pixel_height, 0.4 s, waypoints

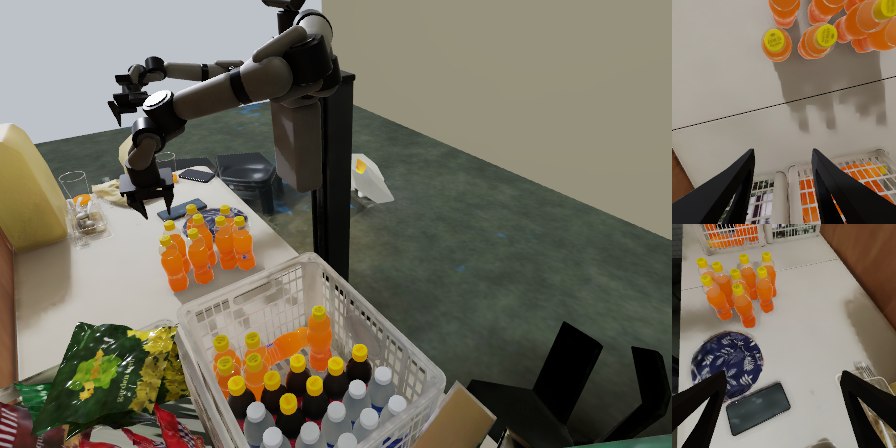R -647 419 1200, 27 56 -78, -94 0 -33, 89. L -403 462 723, -6 99 13, 93 1 38, 44. Base. Camera 772, 0 56 83, 100 0 0

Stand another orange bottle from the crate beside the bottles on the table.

R136121354501500499500 L176252290503445499501 B500500498
